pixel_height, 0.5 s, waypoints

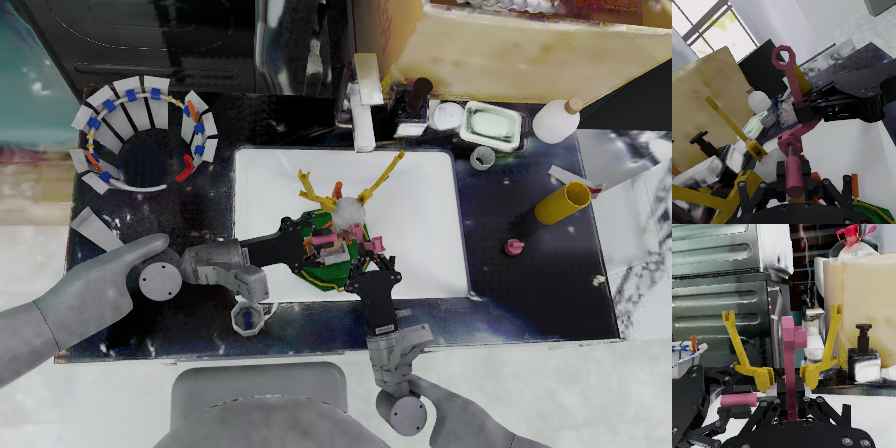R 159 758 208, -24 -24 94, 97 1 25, 8. L 96 784 230, 96 2 26, 21 52 -83, 15. Camera 881, 14 94 31, 99 -15 0

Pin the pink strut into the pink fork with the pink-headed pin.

R366249124500500500492 L330237098516500504485
